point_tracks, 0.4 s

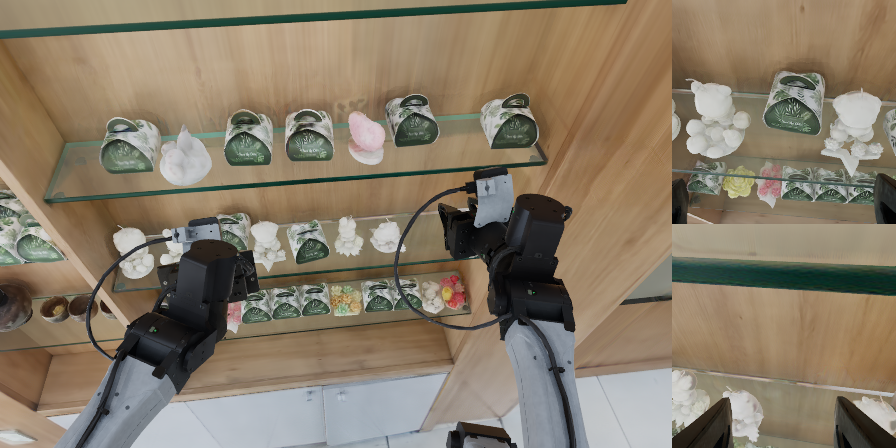R 198 -27 734, -27 -52 81, 96 -20 19, 50. L -202 62 735, -19 -35 92, 98 -17 14, 92. Camera 761, 0 -62 -78
0: (499.0, 248.5, 0.637)
1: (437.9, 211.4, 0.728)
2: (477.0, 203.0, 0.741)
10: (207.5, 298.8, 0.625)
11: (247.0, 255.5, 0.743)
12: (177.3, 268.0, 0.727)

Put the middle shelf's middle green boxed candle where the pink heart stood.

0: (498.6, 228.0, 0.599)
1: (423.7, 199.9, 0.682)
2: (460.3, 186.0, 0.704)
10: (236.8, 303.5, 0.648)
11: (264.8, 247.2, 0.754)
12: (198.6, 264.8, 0.740)
